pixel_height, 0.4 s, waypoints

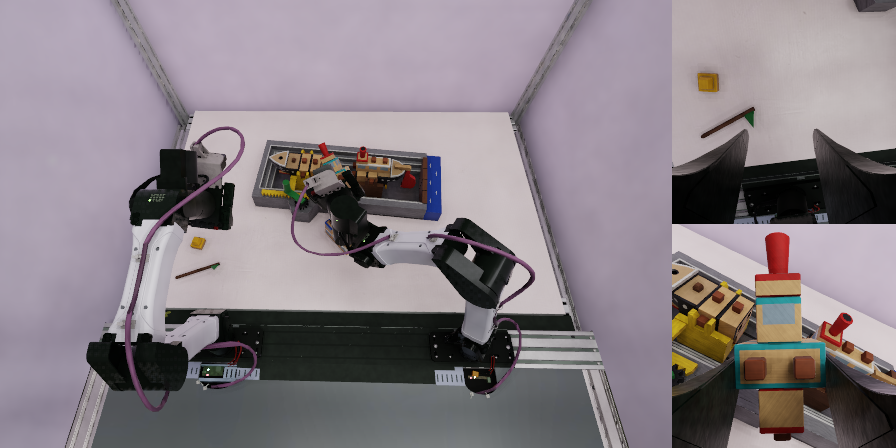R -11 751 543, -20 2 98, 90 -39 19, 63. L -283 725 414, 8 83 55, 99 0 -15, 54. Camera 935, -1 88 48, 100 2 0

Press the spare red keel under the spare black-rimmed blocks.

R337174195505501505459 L219218210501501500500
